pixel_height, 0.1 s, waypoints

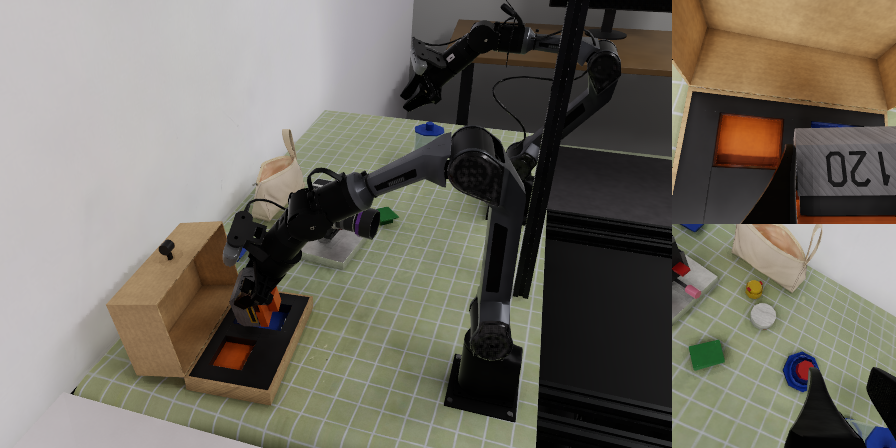R 170 485 1372, -66 73 18, -6 -30 95, 37. L -153 618 822, -58 77 26, 13 -22 97, 68. Camera 745, 0 52 86, 100 0 0

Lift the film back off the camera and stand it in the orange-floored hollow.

R410099261500501500501 L235298123490504507459
